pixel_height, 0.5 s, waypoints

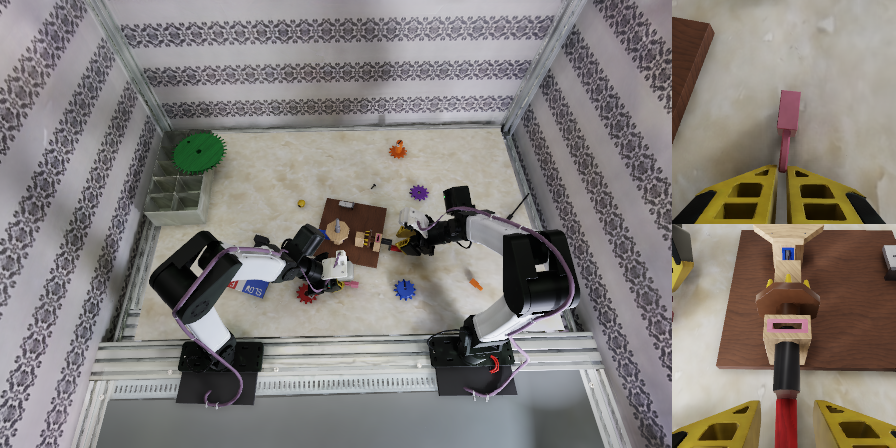R 165 884 460, -79 60 14, 19 2 98, 25. L 4 940 360, 68 73 -2, -1 -1 -100, 3. Camera 957, -1 87 50, 100 1 0

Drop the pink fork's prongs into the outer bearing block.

R400240073500500500499 L340277057500501501498
